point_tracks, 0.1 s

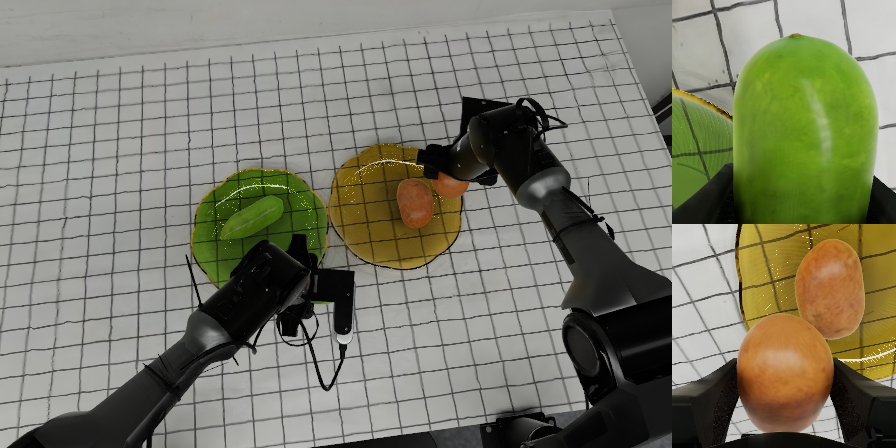R 196 -89 733, -1 10 100, -99 -12 1, 63. L -53 102 687, 7 21 98, -8 98 -20, 43. Camera 776, 0 -32 -95
0: (474.4, 153.6, 0.613)
1: (475.7, 174.7, 0.732)
2: (427.2, 169.1, 0.733)
10: (290.0, 281.9, 0.570)
11: (300.8, 307.9, 0.681)
12: (304.7, 268.0, 0.694)

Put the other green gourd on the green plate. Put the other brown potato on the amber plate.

0: (425.1, 166.4, 0.602)
1: (431.3, 183.3, 0.722)
2: (385.7, 181.3, 0.720)
10: (260.4, 250.6, 0.588)
11: (277.8, 278.5, 0.700)
12: (274.2, 243.7, 0.712)
